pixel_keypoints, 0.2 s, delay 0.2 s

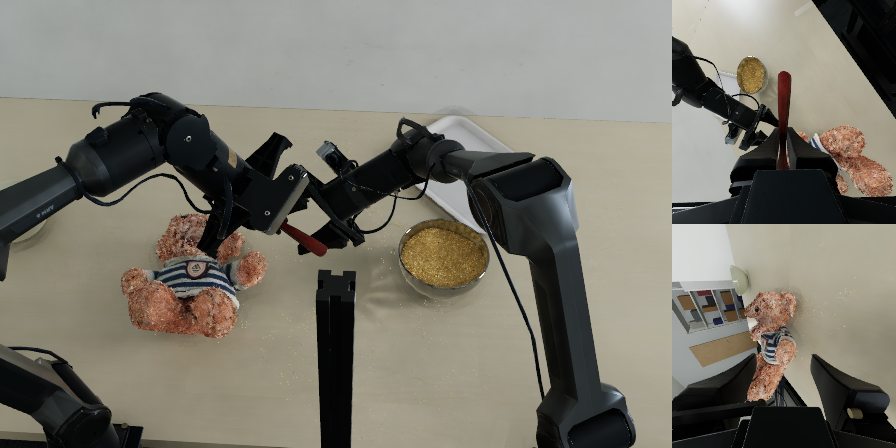R -67 9 1126, -82 48 30, 56 60 57, 71. L -77 -4 937, 41 42 81, -54 83 -15, 9. Camera 952, 0 -67 -75

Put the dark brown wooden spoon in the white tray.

R561419490479438519506506484 L394414537429493538439469539
